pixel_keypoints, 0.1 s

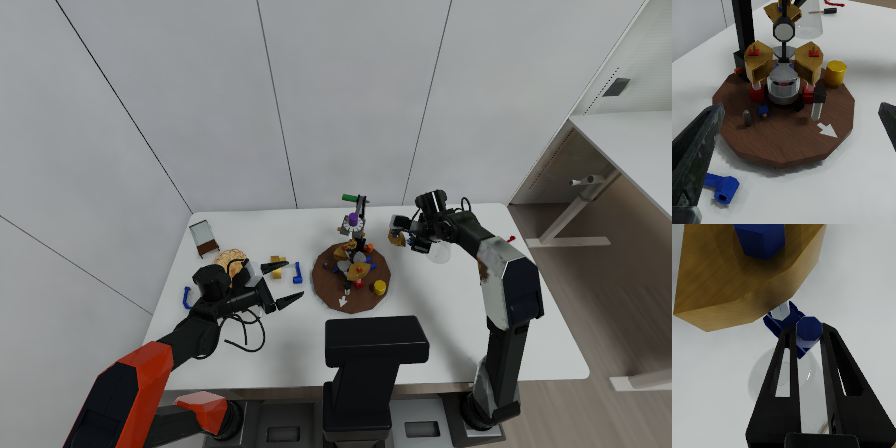R 239 33 890, -13 11 99, 28 -95 14, 14. L -110 135 713, 87 -26 42, 48 68 -56, 91. Camera 831, -2 -62 -79

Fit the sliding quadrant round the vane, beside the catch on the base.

R596513497573524493574514493 L408608499466610496448554502
